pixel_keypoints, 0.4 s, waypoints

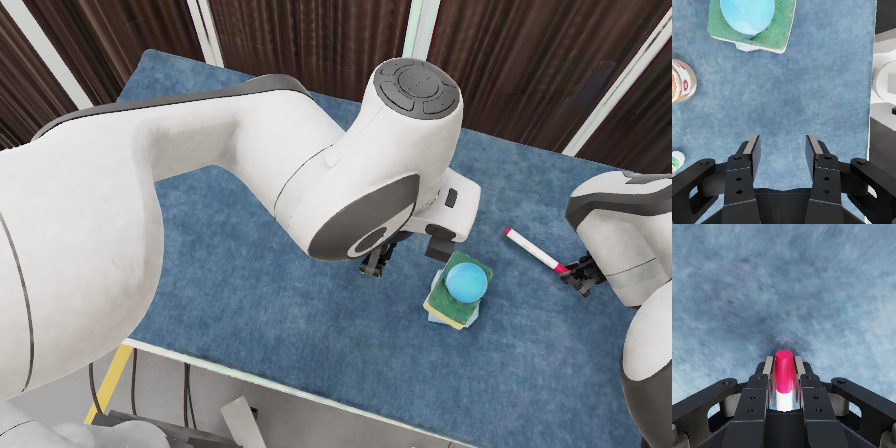R 421 86 881, -17 27 95, -67 67 -31, 15. L 61 36 678, 0 43 90, -35 84 -41, 38. Camera 860, 0 -43 -90

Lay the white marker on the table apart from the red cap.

R785517417735539424730553428 L555477502540563503552512500
